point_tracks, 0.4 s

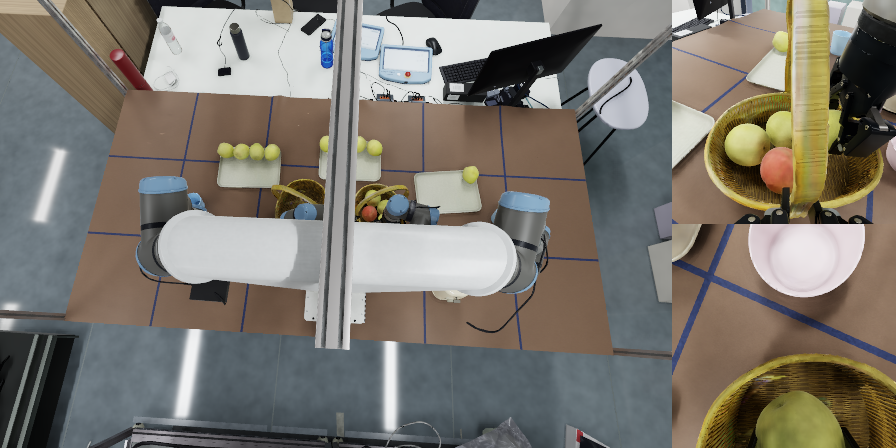R 230 -9 1573, 2 19 98, -93 37 -5, 72. L 89 -40 1535, 68 1 73, 35 87 -34, 22. Camera 1587, 0 -29 -96
0: (390.9, 216.3, 1.455)
1: (396.7, 218.2, 1.576)
2: (377.8, 225.8, 1.571)
10: (337.6, 214.1, 1.448)
11: (358.0, 219.1, 1.528)
12: (354.5, 210.8, 1.543)

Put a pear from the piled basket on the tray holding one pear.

0: (414.9, 212.2, 1.373)
1: (416.0, 217.6, 1.491)
2: (403.7, 218.5, 1.492)
10: (337.6, 214.1, 1.448)
11: (357.0, 216.9, 1.532)
12: (355.4, 213.0, 1.539)
